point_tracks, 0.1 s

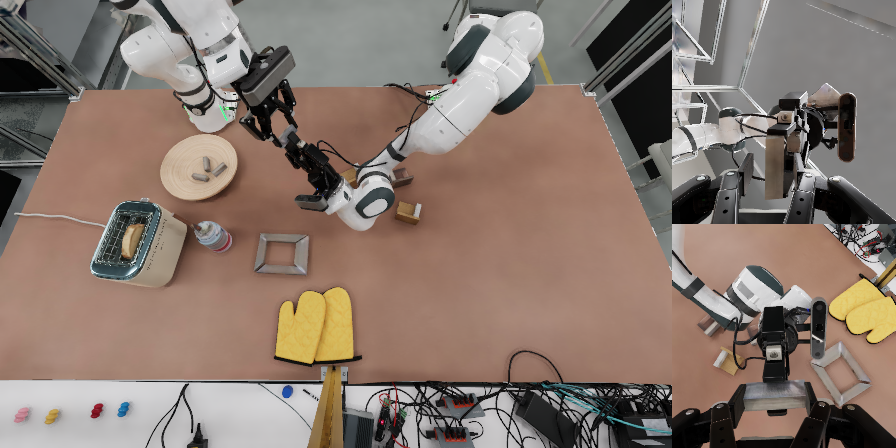R -120 -213 629, 36 52 78, -54 79 -28, 61. L -116 -207 639, -59 -58 -57, 63 12 -77, 44. Camera 931, -1 -35 -94
0: (255.7, 88.5, 0.536)
1: (295.7, 122.9, 0.640)
2: (275.3, 146.8, 0.618)
10: (318.8, 172.5, 0.708)
11: (294.7, 136.6, 0.615)
12: (281.7, 140.1, 0.664)

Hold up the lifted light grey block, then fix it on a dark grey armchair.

0: (255.7, 88.4, 0.536)
1: (290.9, 128.5, 0.635)
2: (280.7, 140.6, 0.624)
10: (318.9, 172.5, 0.708)
11: (294.3, 136.8, 0.616)
12: (282.1, 140.1, 0.662)
